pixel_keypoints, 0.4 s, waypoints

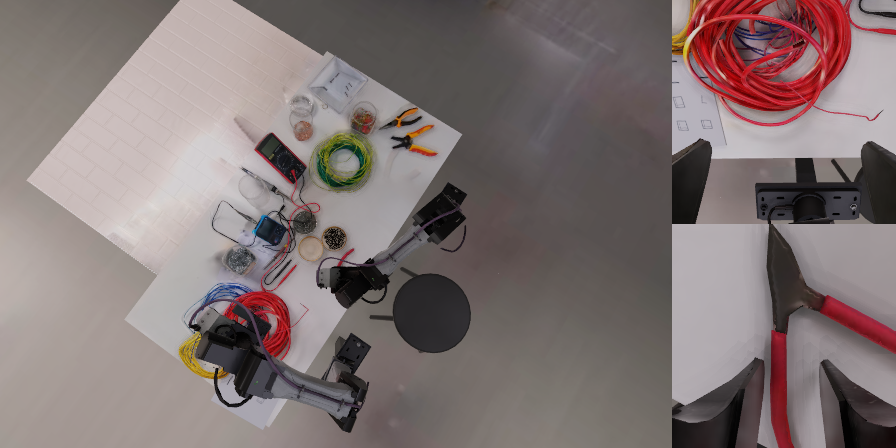R 29 187 1317, -52 11 85, 0 -99 13, 32. L -233 285 993, -40 -12 91, 58 -80 15, 87. Camera 1351, 0 -18 -98

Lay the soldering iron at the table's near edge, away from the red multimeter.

R538557458512565459519538463 L419697500
